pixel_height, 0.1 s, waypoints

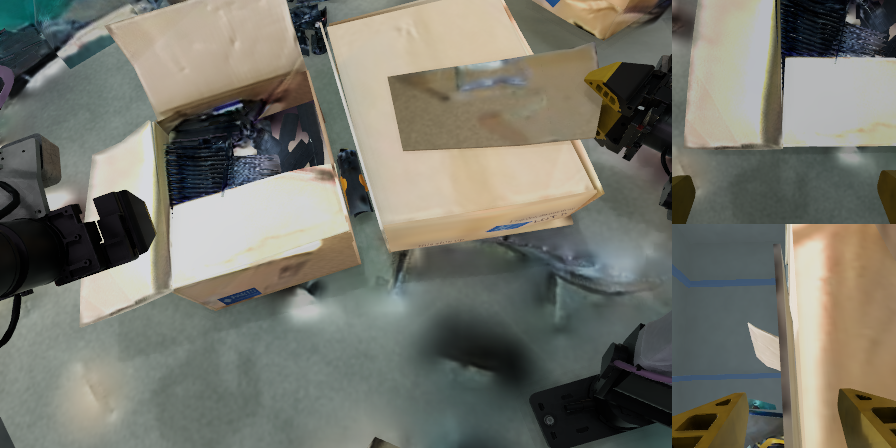R 230 564 416, -74 1 67, 3 100 1, 46. L -332 401 186, -12 87 48, 96 -1 26, 94. Camera 720, -17 90 41, 98 19 0

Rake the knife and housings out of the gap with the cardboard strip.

R579088156501497500499
